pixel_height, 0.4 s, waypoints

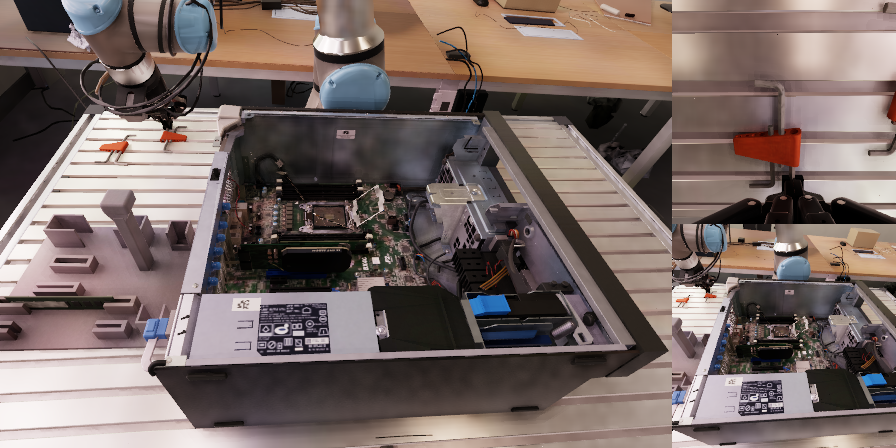R -335 465 719, -2 89 45, -100 0 -6, 3. Camera 484, 5 73 69, 100 -7 0

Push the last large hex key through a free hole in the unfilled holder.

R166123018500500500497
